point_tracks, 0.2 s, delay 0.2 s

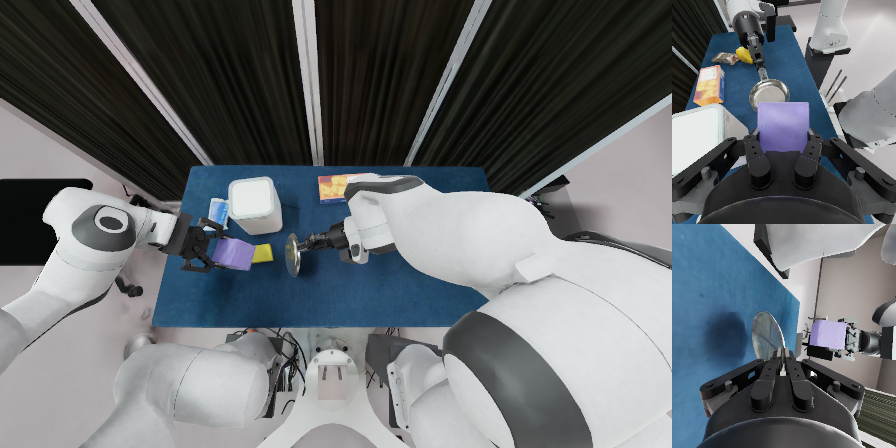R -97 70 754, -88 29 36, -43 -23 -87, 3. L -296 77 683, 64 35 68, -16 93 -32, 60. Camera 875, 1 -36 -93
0: (339.1, 236.4, 0.710)
1: (305.3, 248.0, 0.764)
2: (301.0, 246.8, 0.744)
10: (178.8, 238.8, 0.601)
11: (221.7, 267.2, 0.670)
12: (230.6, 238.4, 0.696)

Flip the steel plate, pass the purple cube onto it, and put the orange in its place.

0: (342.1, 239.4, 0.732)
1: (307.9, 250.0, 0.781)
2: (304.5, 248.8, 0.764)
10: (187.3, 233.9, 0.608)
11: (232.3, 258.6, 0.673)
12: (238.4, 235.4, 0.694)
